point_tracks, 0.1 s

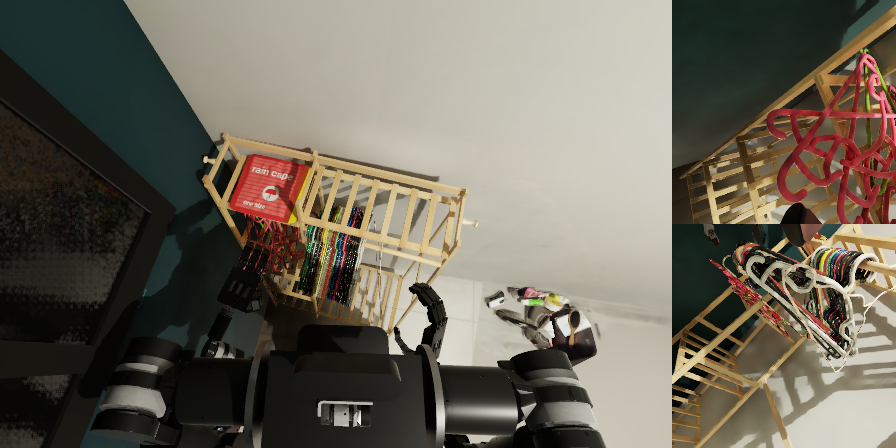R 232 342 1183, -67 -58 -47, 27 -77 57, 109, tips -34 86 166, 45 202 220, 41 229 196, 41 248 165. L -320 214 1305, 75 -5 66, 34 88 -32, 108, tips -31 -93 163, 33 -208 206, 27 -234 181, 26 -251 149. Camera 1368, -1 -38 -93
0: (419.2, 334.0, 1.239)
1: (397.8, 337.2, 1.146)
2: (403.6, 303.3, 1.220)
3: (-0.034, 0.086, 0.166)
4: (0.045, 0.202, 0.220)
5: (0.041, 0.229, 0.196)
6: (0.041, 0.248, 0.165)
10: (225.6, 283.2, 1.226)
11: (259.5, 293.5, 1.285)
12: (250.9, 263.2, 1.326)
13: (-0.031, -0.093, 0.163)
14: (0.033, -0.208, 0.206)
15: (0.027, -0.234, 0.181)
16: (0.026, -0.251, 0.149)

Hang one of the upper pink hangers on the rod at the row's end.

0: (419.3, 333.9, 1.238)
1: (397.8, 337.0, 1.146)
2: (403.6, 303.2, 1.220)
3: (-0.034, 0.087, 0.165)
4: (0.046, 0.202, 0.221)
5: (0.042, 0.229, 0.196)
10: (227.1, 284.3, 1.228)
11: (260.6, 294.2, 1.290)
12: (251.7, 264.0, 1.329)
13: (-0.031, -0.093, 0.162)
